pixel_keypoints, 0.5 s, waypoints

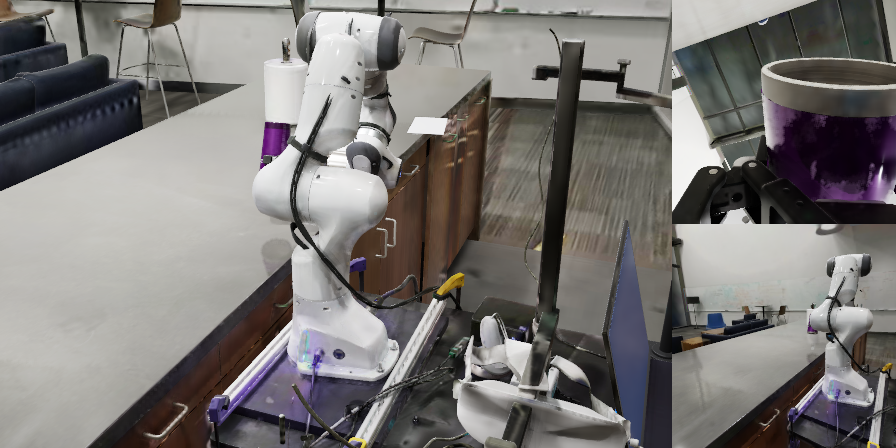R -172 -167 1983, -96 -12 26, -26 3 -96, 78. Camera 865, 0 -92 -39

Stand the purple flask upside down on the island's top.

R498417510461399502452409525
